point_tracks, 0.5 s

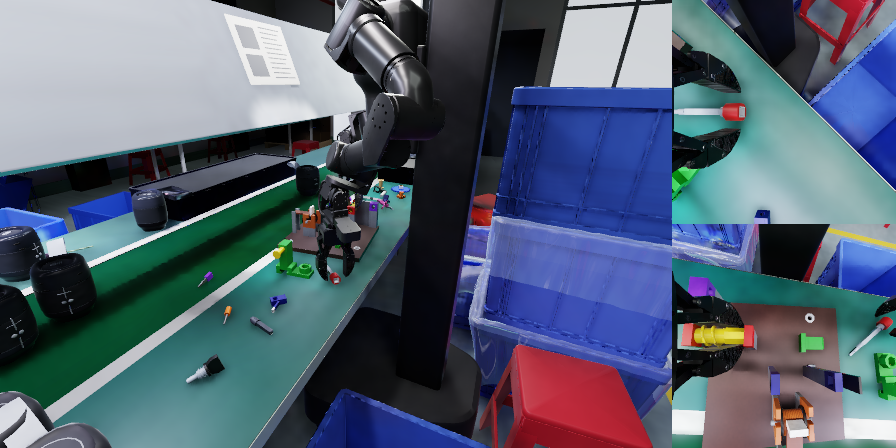R 62 -69 1269, 6 99 10, -94 2 35, 24. L -1 142 974, 1 91 41, -94 15 -30, 52. Camera 533, 0 -92 -38
0: (350.8, 172.8, 1.256)
1: (358.4, 205.1, 1.261)
2: (347.1, 205.6, 1.277)
10: (334.9, 236.2, 0.925)
11: (323.4, 276.4, 0.964)
12: (347.3, 271.5, 0.985)

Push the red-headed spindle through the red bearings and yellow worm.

0: (350.8, 172.8, 1.257)
1: (355.3, 205.2, 1.266)
2: (350.1, 205.5, 1.273)
10: (334.1, 231.2, 0.920)
11: (321.9, 272.0, 0.957)
12: (347.2, 266.9, 0.980)
